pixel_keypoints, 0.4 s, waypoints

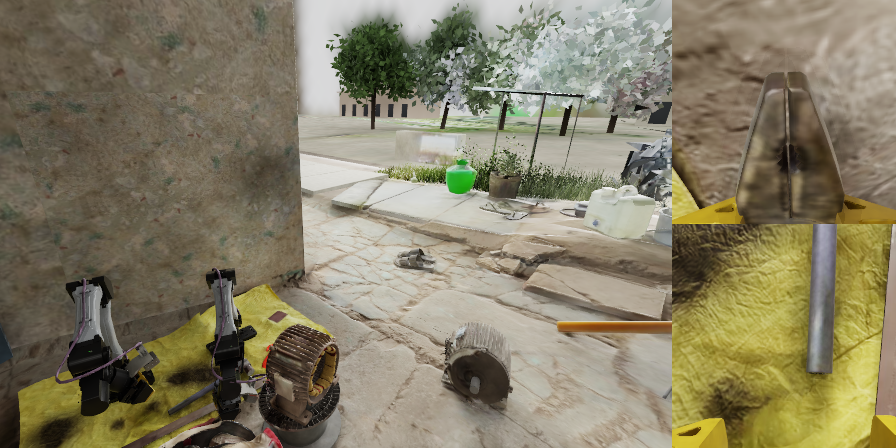R -579 502 979, 40 57 71, 75 24 -61, 49. L -354 612 1010, -17 98 14, 59 21 -78, 24. Camera 948, 0 -94 -34

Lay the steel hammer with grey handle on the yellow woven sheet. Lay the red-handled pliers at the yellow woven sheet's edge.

R278730500309736497316752503 L393743500391798506389792487
